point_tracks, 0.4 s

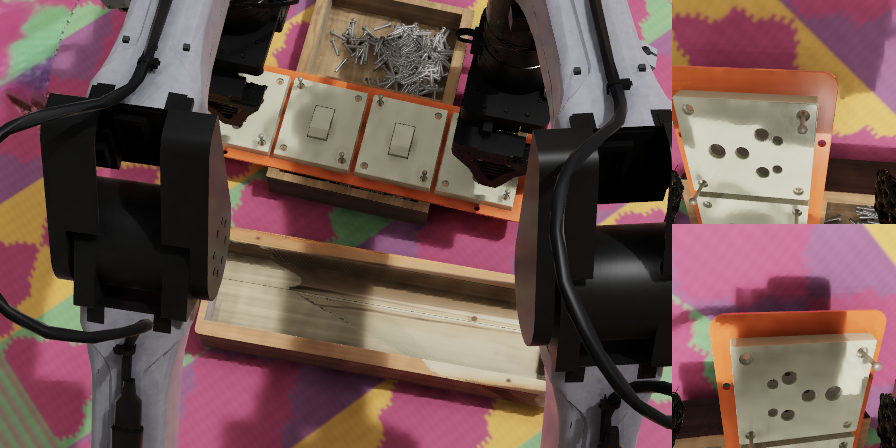R 135 -77 931, 0 49 87, -23 85 -47, 92. L -75 -130 946, -1 43 90, 24 -88 42, 93. Camera 922, -1 -34 -94
0: (521.0, 37.7, 0.826)
1: (510.6, 75.9, 0.957)
2: (488.1, 186.8, 0.904)
10: (235.6, -21.0, 0.837)
11: (264.0, 14.2, 0.969)
12: (227.4, 125.4, 0.922)

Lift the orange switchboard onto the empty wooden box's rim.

0: (517.1, 57.3, 0.844)
1: (507.8, 101.9, 0.975)
2: (487.4, 208.8, 0.914)
10: (237.7, 2.5, 0.861)
11: (264.0, 47.2, 0.993)
12: (227.0, 151.7, 0.936)
